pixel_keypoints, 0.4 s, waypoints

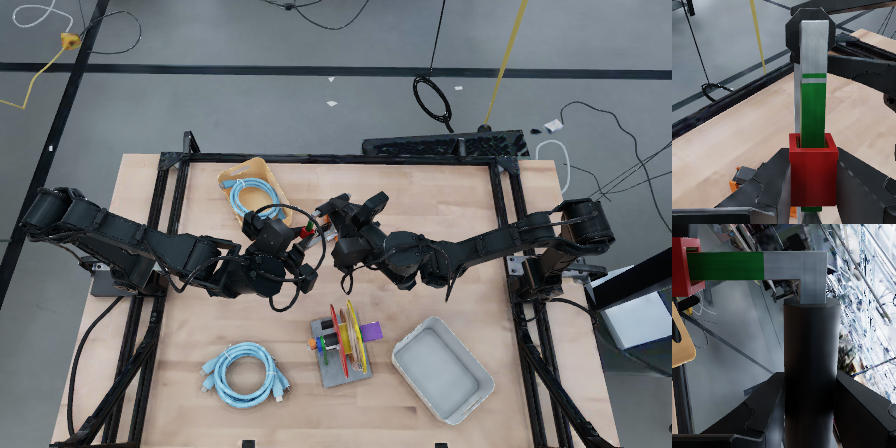R -5 -34 835, -70 -65 30, 31 -65 -69, 20. L -59 21 837, 65 -42 63, 71 64 -30, 18. Camera 1029, 0 -42 -91

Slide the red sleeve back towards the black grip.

R543536502495480496499470512 L423560498480528494460501500
